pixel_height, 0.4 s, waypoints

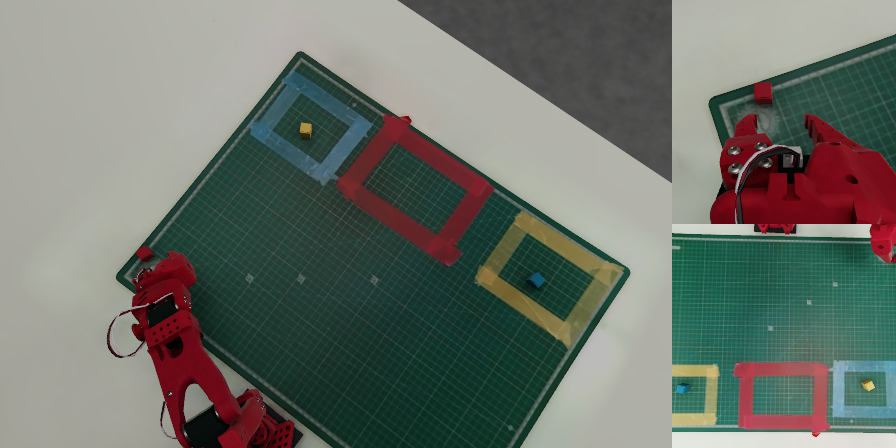R -245 699 91, -31 80 51, 84 -2 54, 35. Camera 749, 0 98 20, 100 0 0

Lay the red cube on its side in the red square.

R153274052496494497501
